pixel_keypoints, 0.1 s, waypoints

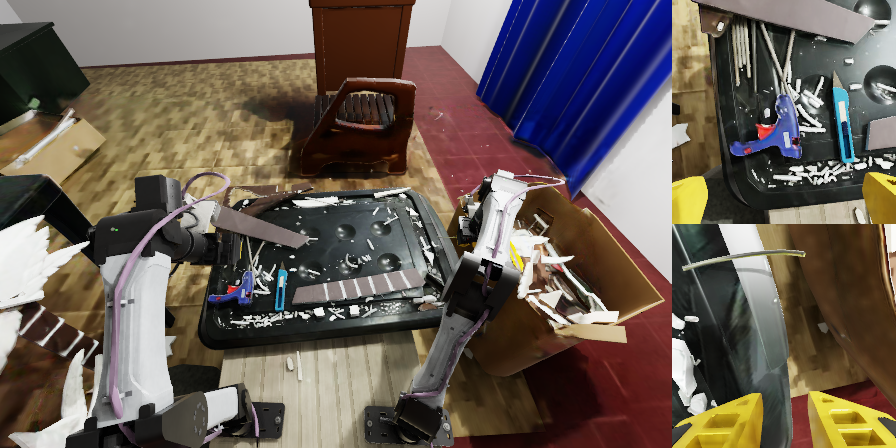R 390 56 813, 8 54 84, 99 7 -14, 24. L -268 59 609, 3 18 98, 100 0 -3, 79. Camera 754, -2 -64 -77

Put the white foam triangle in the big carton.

R618504526601540513612541516 L348531500403540500355540500
